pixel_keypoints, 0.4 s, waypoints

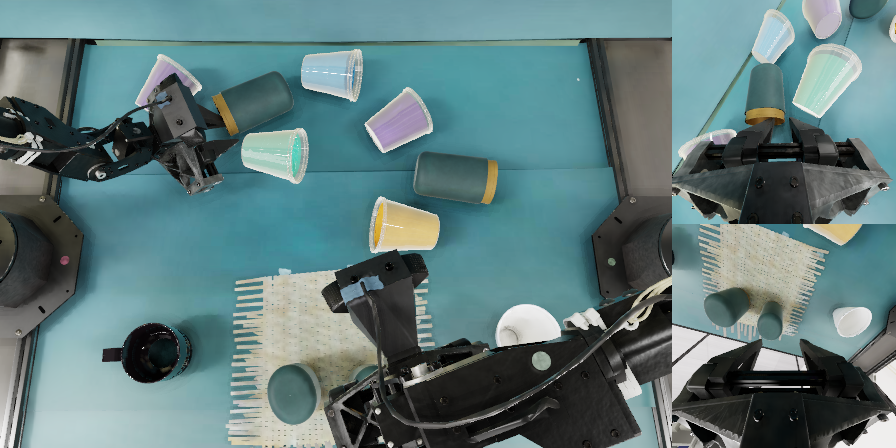R 69 174 483, 3 28 96, 94 -35 7, 64. L -162 -140 715, 64 -29 71, 41 91 0, 24. Camera 677, 0 -28 -96

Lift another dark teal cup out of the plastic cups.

R589773463526782468607732475 L322384499400386499387342500
